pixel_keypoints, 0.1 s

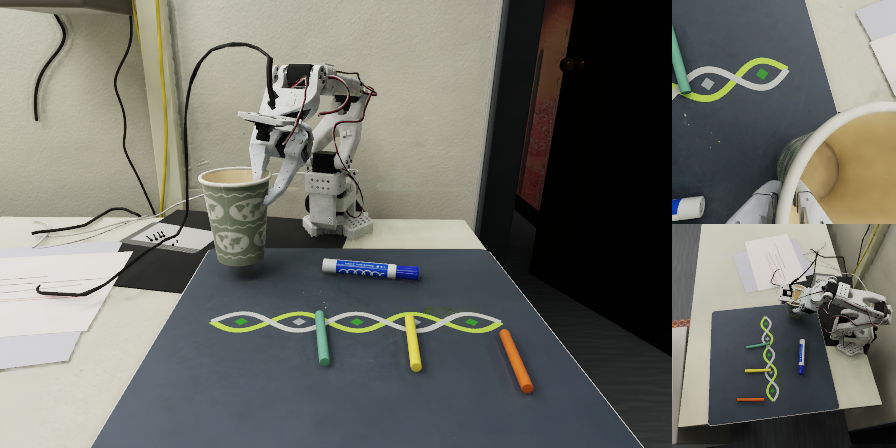R -69 -29 535, -22 96 -19, -97 -20 14, 2. Camera 266, 1 -94 -35

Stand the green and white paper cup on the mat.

R471343519457488521442483519
